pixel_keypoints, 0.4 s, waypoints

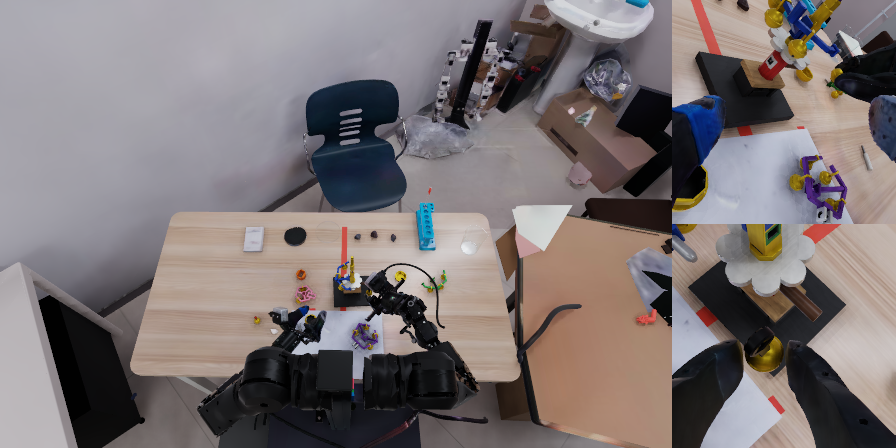R 103 212 1208, -50 -8 86, 68 -65 33, 19. L -61 256 1156, 61 -61 51, 64 0 -77, 79. Camera 1249, -2 -53 -85

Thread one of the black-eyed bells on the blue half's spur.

R553611502526602502530594498 L453675500491633498469624503
